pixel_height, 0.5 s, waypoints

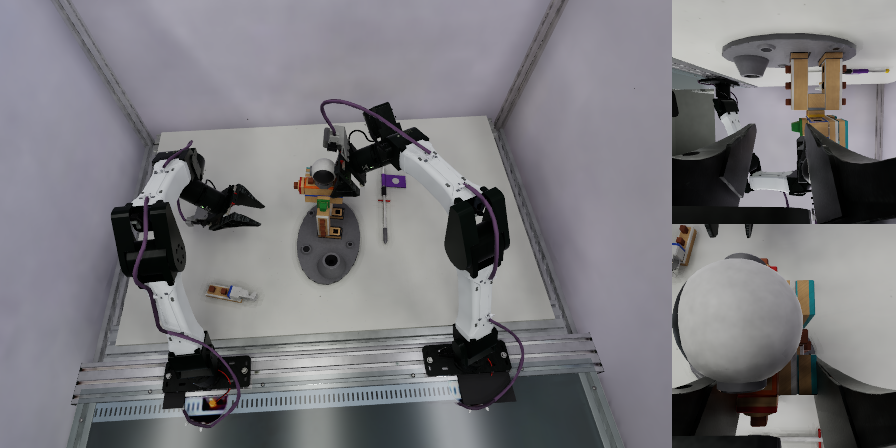R -13 797 586, -85 53 1, 4 4 100, 63. L -211 844 521, 68 73 -6, 10 -1 99, 50. Camera 974, -1 86 51, 100 1 0

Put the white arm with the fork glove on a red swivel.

R334183177500500500459 L207267074511507552501
